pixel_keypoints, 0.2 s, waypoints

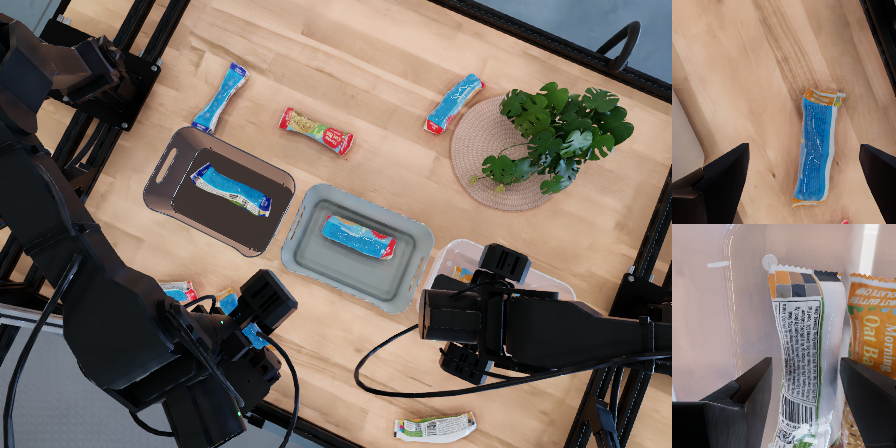R 208 130 660, 4 11 99, 40 -91 9, 35. L -118 151 570, 20 24 95, -73 68 -1, 60. Camera 697, 0 -10 -99

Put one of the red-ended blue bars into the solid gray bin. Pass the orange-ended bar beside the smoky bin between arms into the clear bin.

R661638498628653498642599499 L373687505385703508433641511
